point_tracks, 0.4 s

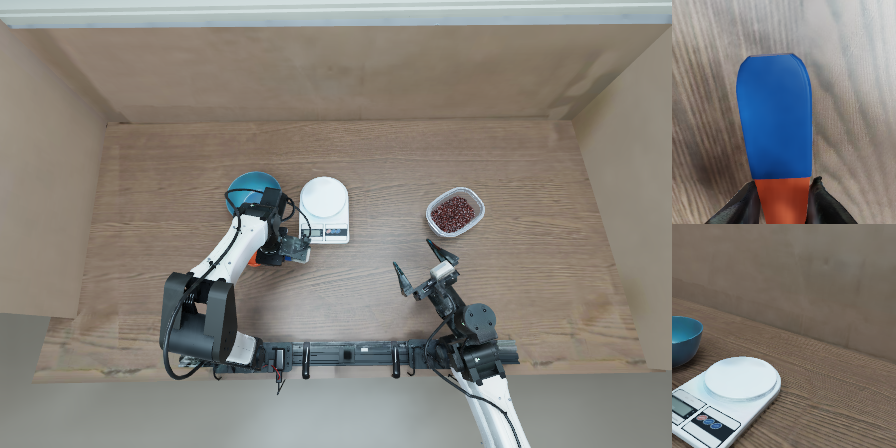R 176 71 704, -54 -79 28, 83 -55 6, 91. L -163 87 863, 0 41 91, -11 91 -41, 18. Camera 912, -1 -35 -94
0: (447.4, 300.5, 0.670)
1: (393.4, 268.6, 0.701)
2: (433.4, 241.5, 0.707)
10: (269.2, 239.8, 0.753)
11: (276.2, 261.9, 0.855)
12: (278.8, 248.9, 0.870)

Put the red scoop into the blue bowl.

0: (447.5, 300.5, 0.670)
1: (393.4, 268.6, 0.700)
2: (433.4, 241.5, 0.707)
10: (267.1, 234.7, 0.731)
11: (275.9, 252.9, 0.839)
12: (277.1, 245.9, 0.846)
